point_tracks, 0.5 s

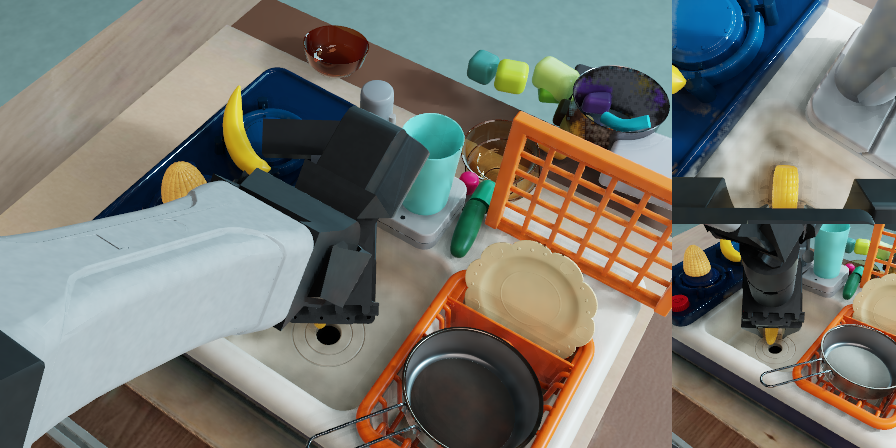R -11 71 646, 0 3 100, 100 3 0, 31. Camera 552, 0 -59 -81
0: (320.6, 319.9, 0.526)
1: (294.4, 305.6, 0.646)
2: (352.7, 307.2, 0.646)

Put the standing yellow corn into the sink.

0: (320.5, 317.6, 0.524)
1: (293.0, 303.1, 0.644)
2: (351.2, 303.9, 0.644)
